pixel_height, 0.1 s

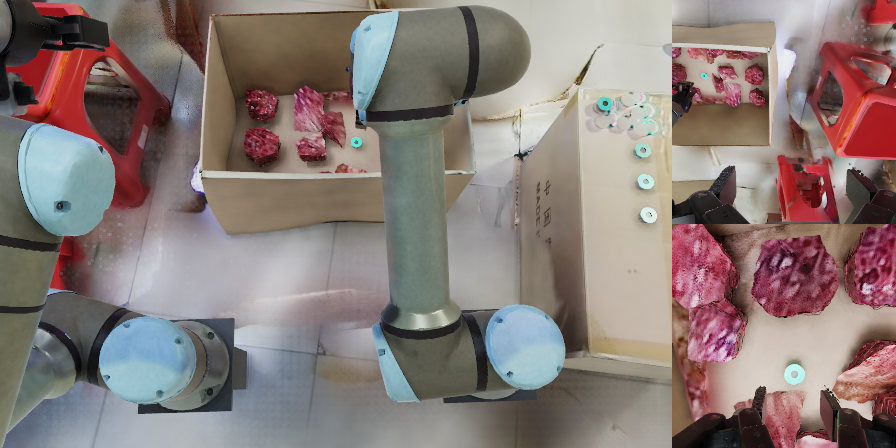R 72 1221 659, 1 100 -1, -14 -1 -99, 47. L -332 563 404, -1 88 48, -100 1 -4, 87. Camera 1377, 0 96 29, 100 0 0

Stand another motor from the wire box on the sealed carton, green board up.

R358123136501495501500 L063043814500500500501
